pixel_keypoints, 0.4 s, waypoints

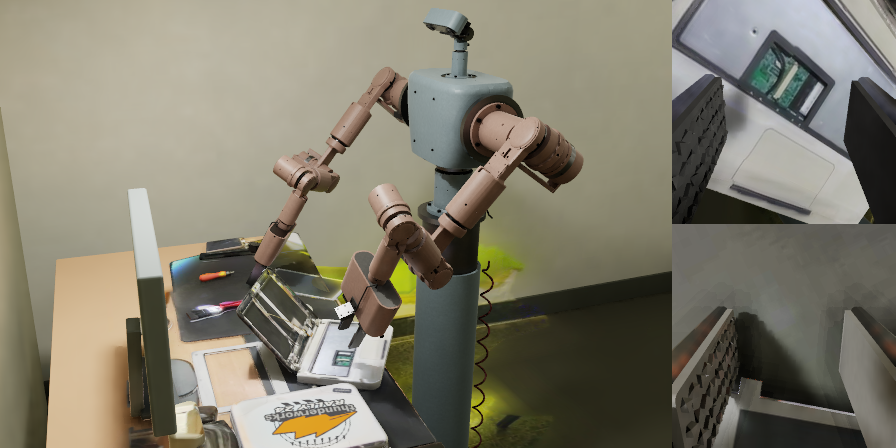R -229 153 2066, -47 80 37, 20 -31 93, 37. L 30 235 1575, -28 70 66, -41 -71 58, 43. Camera 873, 0 -94 -34

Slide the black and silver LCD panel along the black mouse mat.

R438531502415587501422574504 L531611500509649499519679501
